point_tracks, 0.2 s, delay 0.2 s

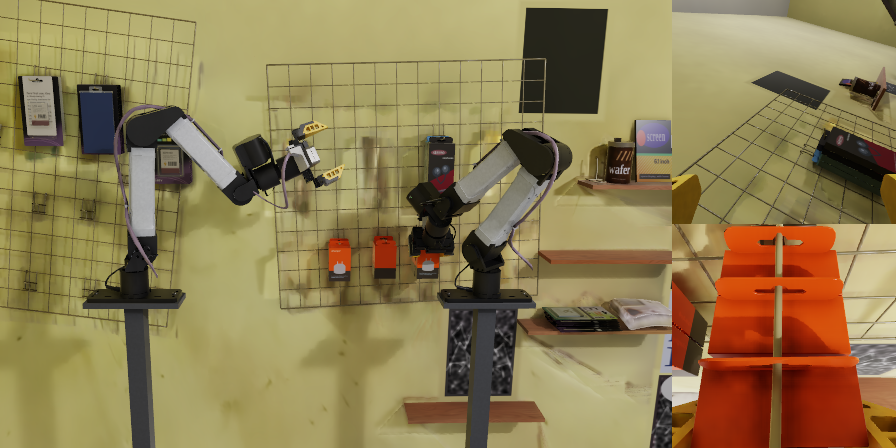R 245 76 1664, -2 48 87, 100 -1 3, 55. L -11 -179 1478, 91 -42 6, 42 91 -1, 93. Camera 667, 1 -98 -21
0: (435.6, 231.4, 1.559)
1: (414.2, 253.0, 1.663)
2: (442.3, 252.6, 1.665)
10: (284.8, 168.8, 1.471)
11: (341.2, 169.8, 1.477)
12: (321.2, 126.1, 1.479)

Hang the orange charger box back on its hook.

0: (435.3, 232.1, 1.561)
1: (415.4, 253.2, 1.665)
2: (439.5, 252.9, 1.668)
10: (284.7, 168.8, 1.471)
11: (341.3, 169.8, 1.477)
12: (321.1, 125.9, 1.479)
